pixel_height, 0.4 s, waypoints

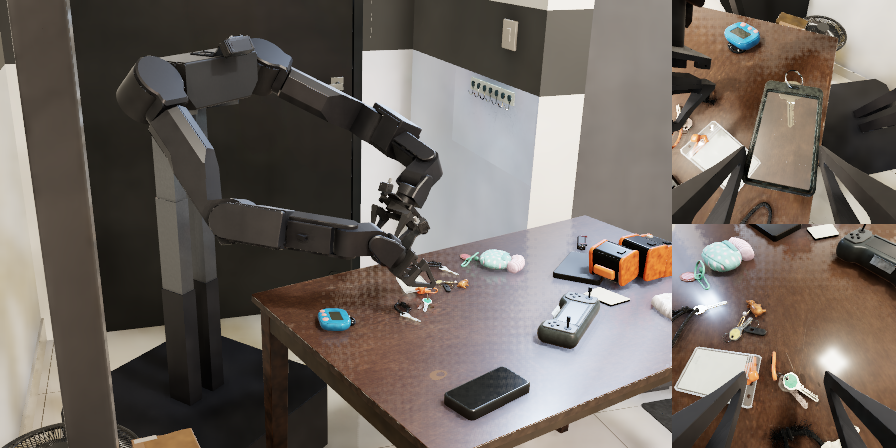R 201 735 1661, 73 64 25, 33 0 -94, 74. L 117 699 1822, -50 70 -50, -73 -3 68, 70. Camera 802, 0 34 94, 100 0 0

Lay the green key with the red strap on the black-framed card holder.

R427273069500497500501 L387233113499500498486
